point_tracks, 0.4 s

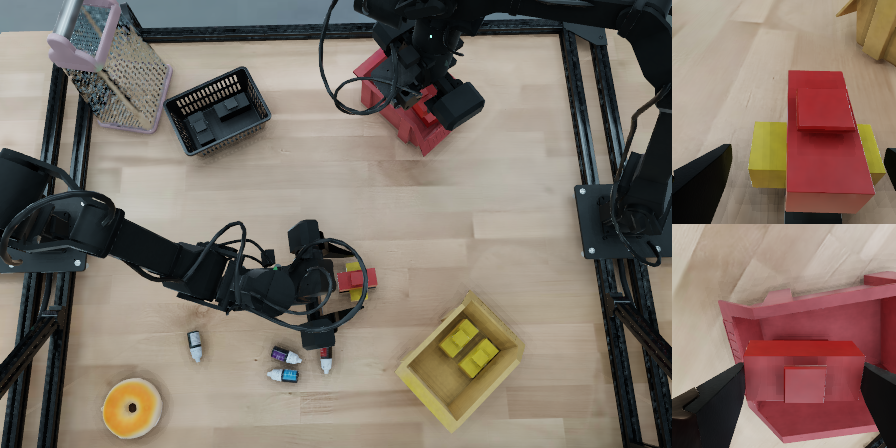R 129 -201 759, 2 24 97, -56 -80 21, 57. L 25 90 774, 87 -1 49, 15 96 -25, 79. Camera 802, -1 -25 -97
0: (433.9, 45.9, 0.643)
1: (435.5, 111.4, 0.751)
2: (405.5, 73.7, 0.767)
10: (280.6, 287.1, 0.715)
11: (356.9, 313.1, 0.762)
12: (346.8, 250.8, 0.787)

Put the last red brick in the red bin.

0: (426.4, 64.7, 0.692)
1: (426.8, 121.0, 0.802)
2: (402.9, 90.2, 0.816)
10: (280.8, 287.2, 0.715)
11: (355.4, 303.4, 0.765)
12: (349.1, 261.5, 0.782)
